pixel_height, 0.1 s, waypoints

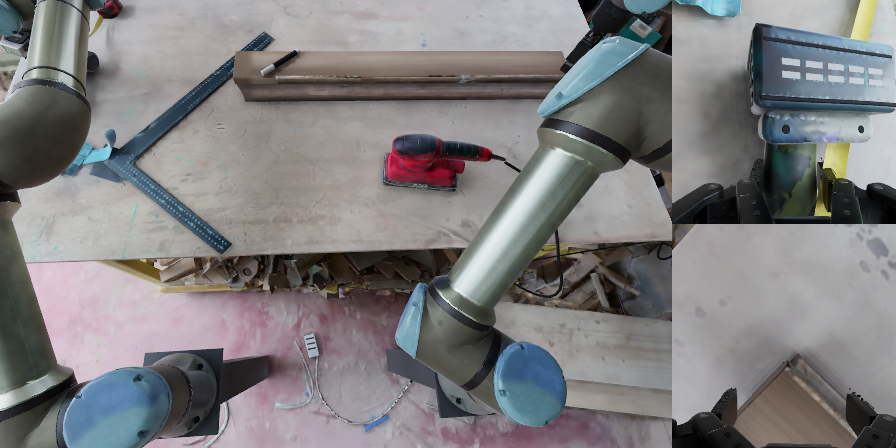R 651 649 715, 0 100 0, -71 0 -70, 87. L -733 719 683, -23 96 -14, -96 -21 18, 46. Camera 758, 2 94 35, 100 -2 0

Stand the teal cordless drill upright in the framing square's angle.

R572063109500501500500 L071081045501499501460
